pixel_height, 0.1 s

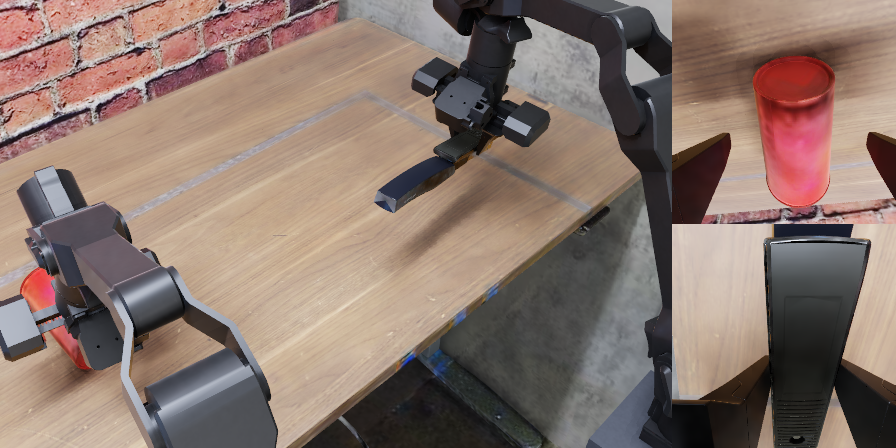R 189 591 874, -5 99 11, -77 -11 63, 33. L -303 659 598, -32 87 38, -82 -5 -57, 86. Camera 724, 0 65 76, 100 0 0

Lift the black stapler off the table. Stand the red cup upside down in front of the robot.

R470141133500500500467 L080322057500501500500
